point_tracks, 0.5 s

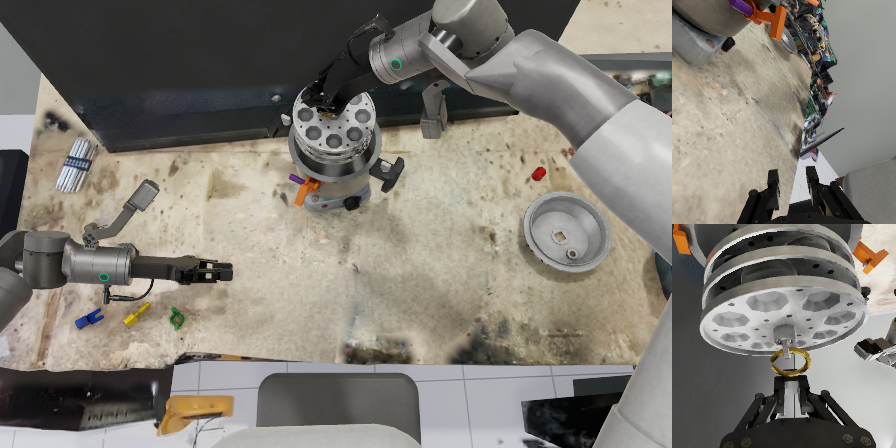R -34 -182 679, -69 9 72, -23 91 -34, 13. L -175 76 762, 97 8 24, 22 18 -96, 26. Camera 849, 0 -34 -94
0: (375.2, 67.8, 0.592)
1: (315.0, 85.9, 0.684)
2: (309.1, 104.9, 0.673)
10: (145.5, 266.8, 0.733)
11: (225.7, 275.7, 0.740)
12: (225.7, 267.5, 0.784)

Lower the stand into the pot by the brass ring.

0: (376.2, 65.8, 0.593)
1: (315.2, 87.5, 0.683)
2: (311.6, 99.1, 0.677)
10: (145.5, 266.8, 0.733)
11: (225.7, 275.6, 0.740)
12: (225.7, 267.5, 0.784)
